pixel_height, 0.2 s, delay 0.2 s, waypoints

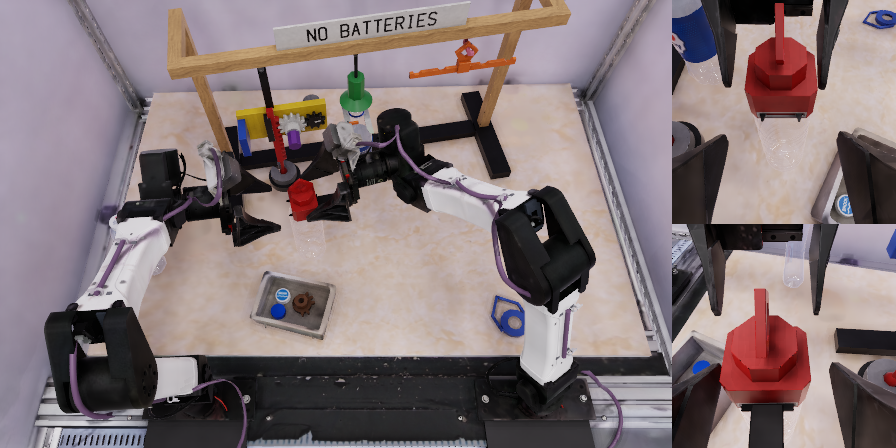R -79 751 480, -97 9 -21, -22 -2 98, 78. L -147 745 455, 95 19 23, 24 0 -97, 80. Camera 960, -3 87 49, 100 4 0

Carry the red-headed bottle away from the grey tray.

R302200206497500505499 L270206215500499499499
